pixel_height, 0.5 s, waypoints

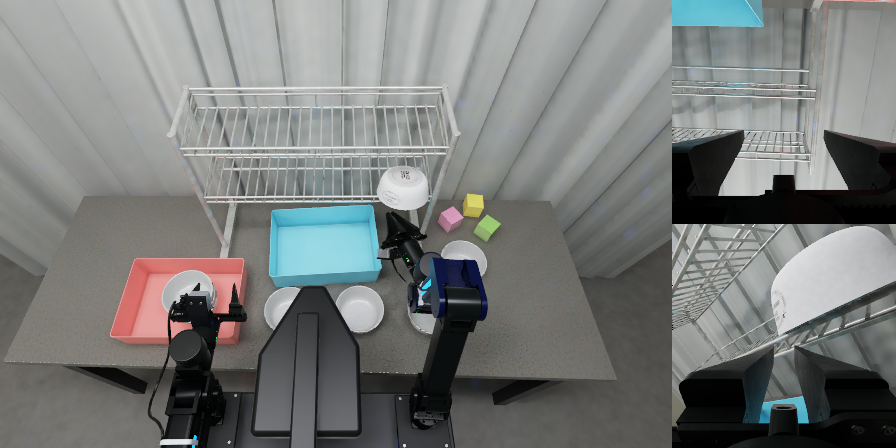R 145 845 576, -41 -20 89, 72 53 45, 19. L -291 849 370, 2 10 99, -100 3 2, 84. Camera 1142, 0 84 55, 100 1 0

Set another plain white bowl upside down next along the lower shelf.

R406216328475502525500 L216288293
